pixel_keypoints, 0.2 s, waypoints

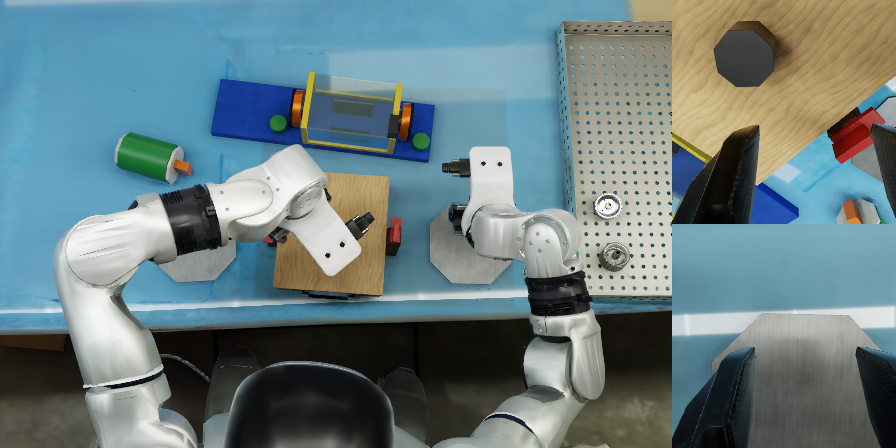R 182 -17 937, 0 -16 99, 100 -1 0, 45. L -46 0 855, -2 23 97, -78 61 -16, 50. Camera 955, 0 -24 -97

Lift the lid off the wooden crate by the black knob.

R658499495612474495664475495 L470458495452530495492463497
